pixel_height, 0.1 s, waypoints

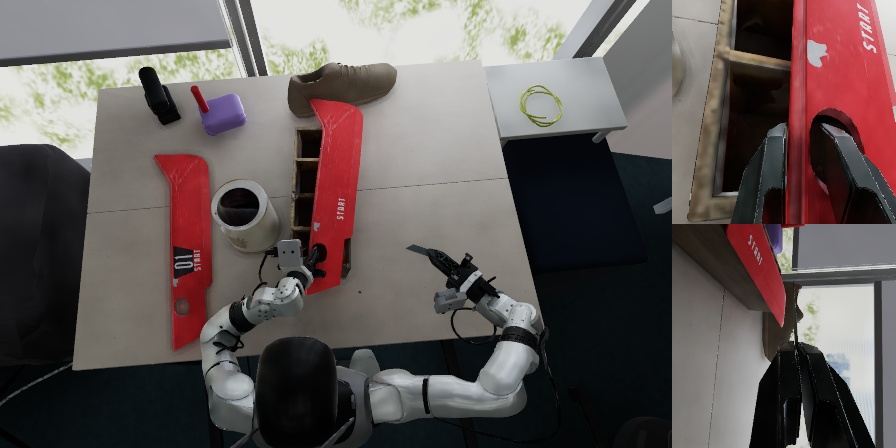R 193 841 234, -67 22 71, -8 -97 22, 2. L -66 944 270, 24 57 79, 94 -34 -4, 19. Camera 1059, -1 94 34, 100 1 0

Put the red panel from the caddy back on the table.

R432254217500500500498 L310245147504500497481
